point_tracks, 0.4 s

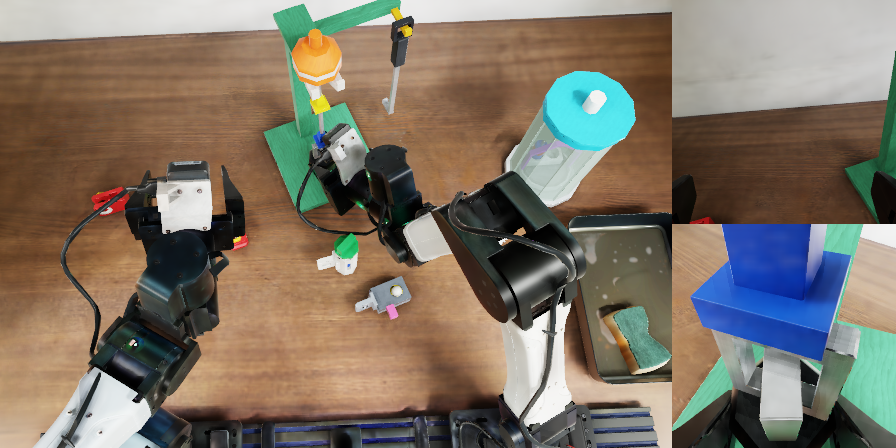R -19 -106 934, -61 -48 63, 74 -64 23, 44. L -183 -56 687, -17 -83 53, 98 -8 19, 87. Camera 890, -1 -36 -93
0: (371.2, 193.0, 0.859)
1: (310.2, 172.6, 0.927)
2: (338.6, 149.1, 0.942)
10: (190.3, 263.1, 0.623)
11: (231.1, 175.7, 0.697)
12: (141.7, 181.6, 0.677)

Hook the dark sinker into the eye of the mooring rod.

0: (370.3, 195.0, 0.868)
1: (319.8, 167.5, 0.941)
2: (328.5, 160.3, 0.946)
10: (190.2, 263.3, 0.623)
11: (231.4, 175.8, 0.697)
12: (141.3, 181.7, 0.677)
